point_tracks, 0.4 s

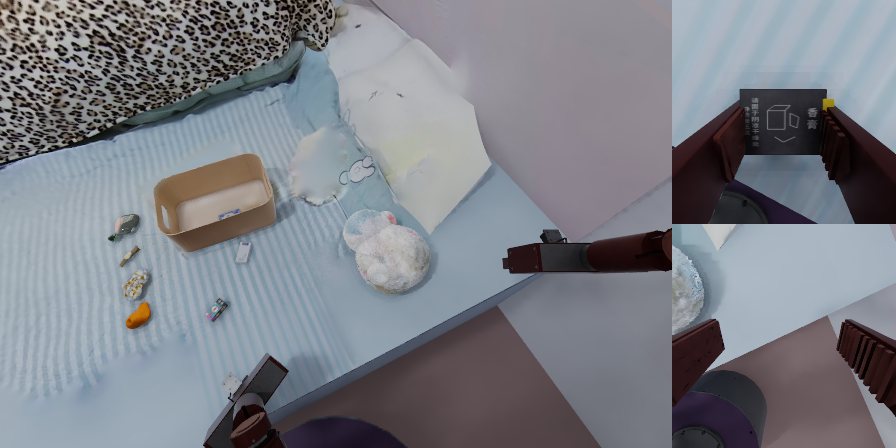R 380 77 629, 1 18 98, 100 0 -1, 76. L -189 351 680, -27 29 92, 58 -71 40, 35. Base. Head 0 60. Camera 784, 0 -50 -87
0: (573.2, 259.1, 0.511)
1: (504.6, 263.4, 0.630)
2: (553.8, 263.3, 0.629)
10: (248.1, 401.2, 0.570)
11: (255.7, 377.3, 0.691)
12: (237.8, 401.3, 0.669)
base: (0.000, 0.000, 0.000)
head: (0.000, 1.051)

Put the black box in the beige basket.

0: (573.1, 259.1, 0.511)
1: (504.5, 263.4, 0.630)
2: (553.7, 263.3, 0.629)
10: (236.4, 379.3, 0.545)
11: (245.2, 359.8, 0.665)
12: (227.6, 382.1, 0.644)
